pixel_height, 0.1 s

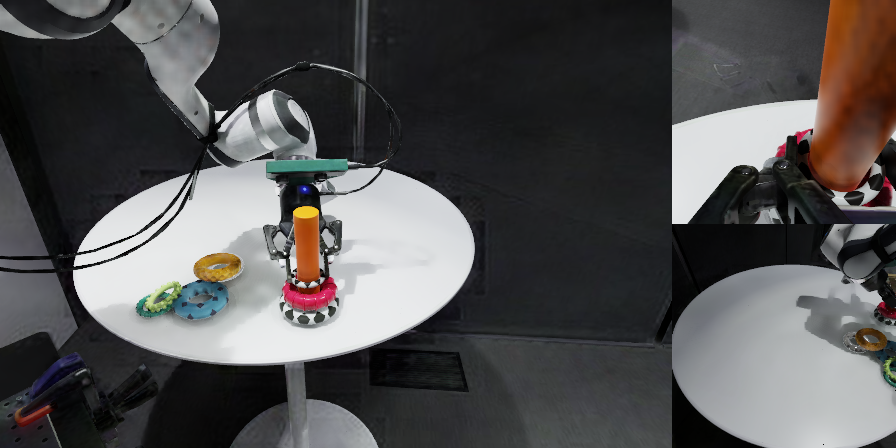R -47 407 562, 13 56 -82, -98 -2 -17, 59. Camera 480, 0 48 88, 100 0 0

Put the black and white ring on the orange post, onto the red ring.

R309276071502500499481
